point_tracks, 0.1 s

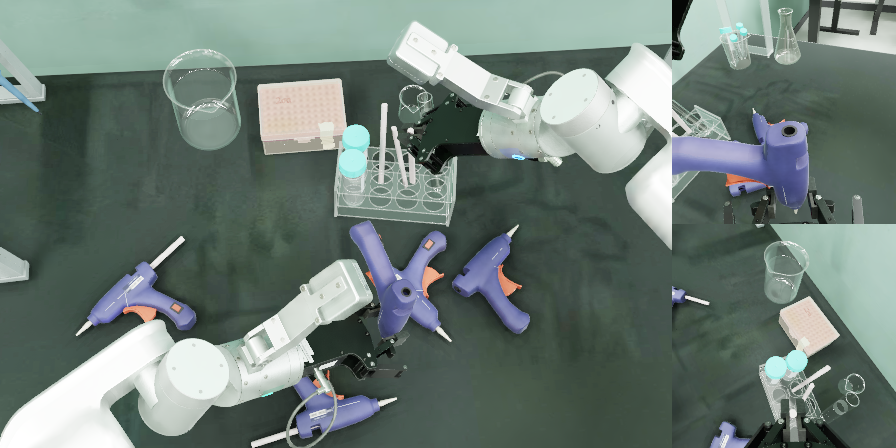R 83 -98 995, -57 -4 82, 43 -86 26, 6. L 54 107 960, 76 -15 63, 48 78 -39, 30. Camera 1071, 0 -44 -90
0: (487.9, 130.4, 0.897)
1: (406.1, 145.2, 0.992)
2: (415.9, 125.5, 0.999)
10: (298.3, 352.1, 0.884)
11: (398.8, 344.2, 0.951)
12: (375.3, 305.5, 0.970)

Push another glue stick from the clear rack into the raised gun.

0: (497.6, 117.5, 0.861)
1: (412.0, 131.2, 0.956)
2: (419.5, 115.2, 0.961)
10: (300.8, 351.0, 0.885)
11: (393.9, 331.5, 0.957)
12: (384.4, 316.0, 0.965)
